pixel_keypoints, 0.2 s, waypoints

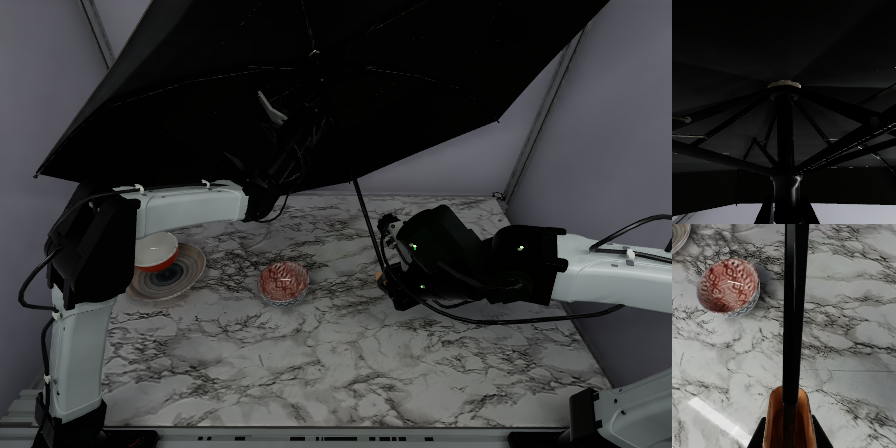R 91 101 587, -43 18 89, 86 -22 46, 22. L -22 -249 632, 53 -83 16, 8 -14 -99, 16. Camera 657, 1 -76 -65

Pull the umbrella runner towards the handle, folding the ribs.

R594551486537548490554540486 L457378489495304508494313484
